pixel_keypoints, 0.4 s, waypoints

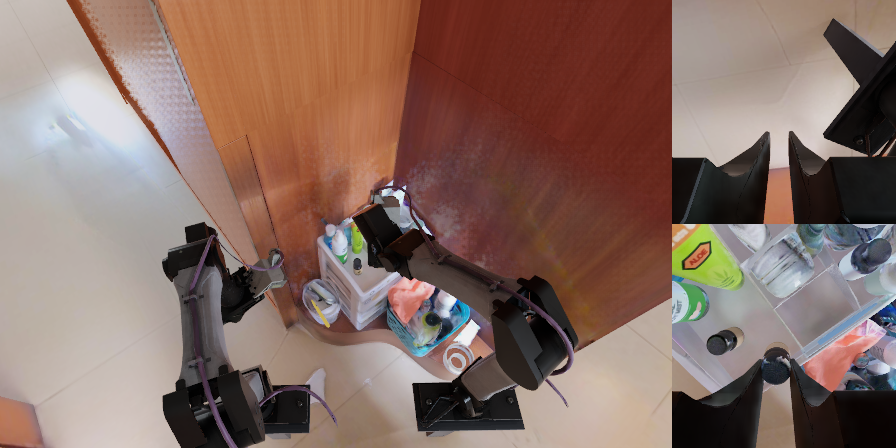R 109 74 928, 1 -11 99, 100 -4 -2, 19. L -213 196 815, 25 46 85, 47 71 -52, 13. Camera 1160, -2 -57 -82

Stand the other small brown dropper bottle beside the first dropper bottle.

R543568517535550514543550514 L372611500403643503399627498
